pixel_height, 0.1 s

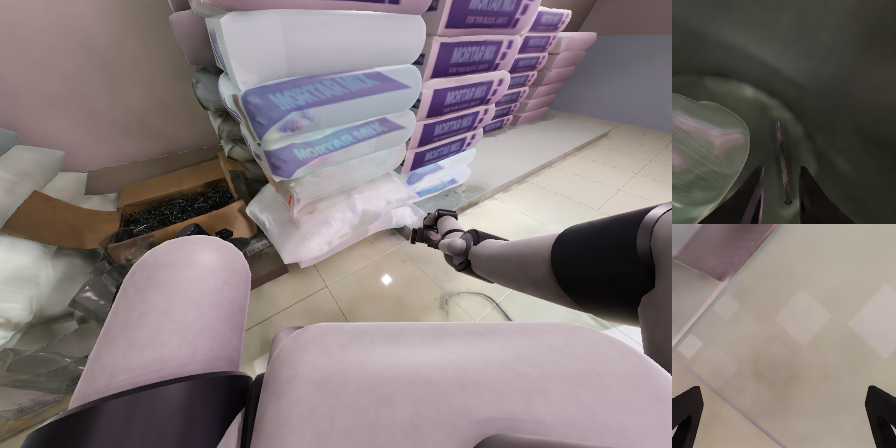R 388 657 526, 11 94 33, 95 0 -30, 89. L -433 606 384, 8 99 11, 92 -3 -40, 19. Base. Camera 738, 0 71 71, 100 1 0

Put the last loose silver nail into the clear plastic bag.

R424244081 L222267128499502500499 B500500500
